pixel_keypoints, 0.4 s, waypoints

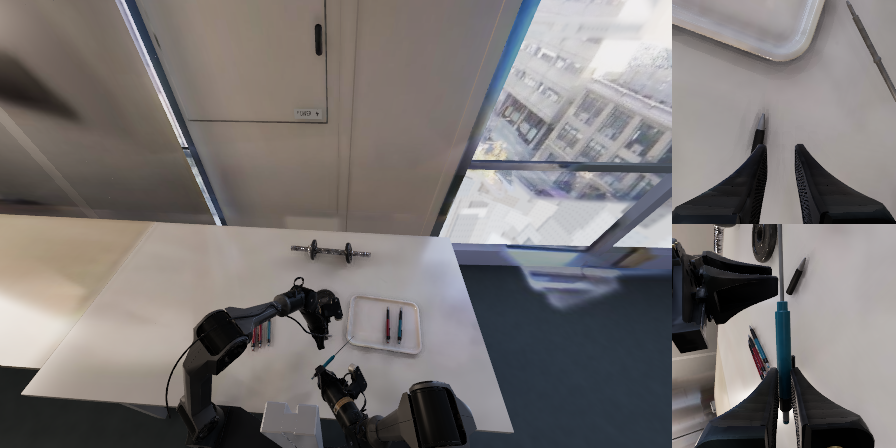R -45 446 784, -48 -18 86, 34 86 37, 9. L -41 375 887, 24 75 62, 17 59 -79, 21. Camera 952, 1 -71 -71

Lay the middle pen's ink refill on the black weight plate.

R505765500485716502487722498 L476635422499675404490661419
